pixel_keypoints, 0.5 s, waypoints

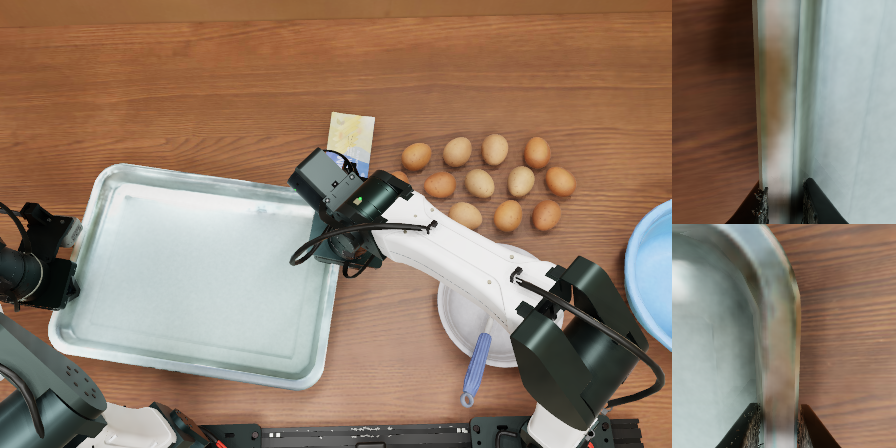R 2 39 848, -17 23 96, 97 22 12, 14. L -393 98 838, 11 28 95, 98 11 -14, 17. Camera 898, -1 -34 -94

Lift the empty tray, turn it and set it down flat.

R510501534487530529500532528 L186653493241663498227664493
